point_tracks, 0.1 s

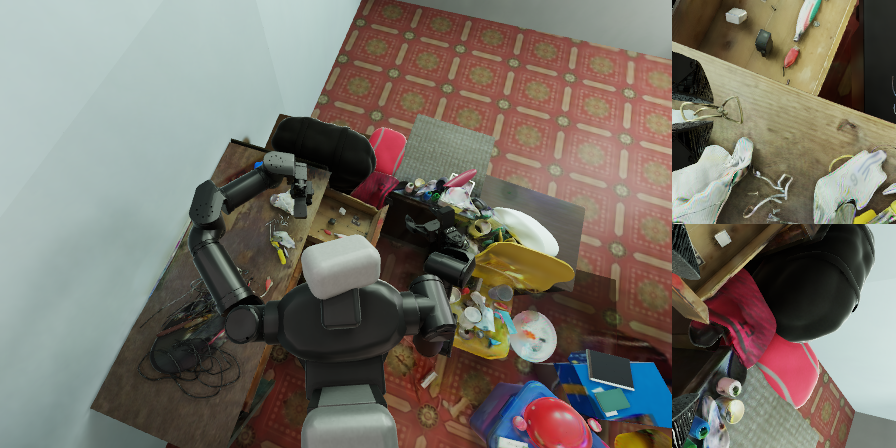R 323 -54 1109, -27 -54 79, 94 -34 9, 92. L -137 -84 1179, -6 31 95, -100 1 -6, 14. Camera 1162, -1 -31 -95
0: (433.5, 227.1, 1.014)
1: (404.0, 215.3, 1.104)
2: (429.7, 205.8, 1.114)
10: (302.1, 192.2, 1.066)
11: (299.7, 204.2, 1.178)
12: (307.8, 204.1, 1.180)

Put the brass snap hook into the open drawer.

10: (303.1, 190.8, 1.053)
11: (302.3, 202.9, 1.167)
12: (307.1, 202.9, 1.168)
